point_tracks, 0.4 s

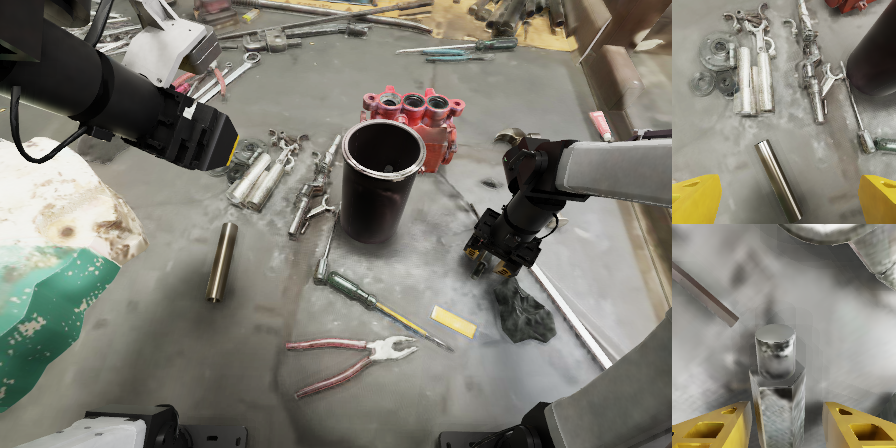R 278 67 596, -3 56 83, 77 53 -34, 35. L -162 -103 376, 23 3 97, 89 39 -23, 68. Camera 546, 2 -54 -84
0: (519.0, 223.6, 0.497)
1: (473.2, 251.8, 0.605)
2: (501.0, 268.9, 0.587)
10: (99.3, 91.6, 0.259)
11: (227.8, 148.3, 0.366)
12: (167.7, 123.9, 0.386)

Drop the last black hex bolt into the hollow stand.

0: (518.3, 220.7, 0.496)
1: (481.4, 254.2, 0.599)
2: (491.5, 260.3, 0.593)
10: (99.3, 91.0, 0.259)
11: (228.1, 148.1, 0.365)
12: (167.3, 123.5, 0.386)
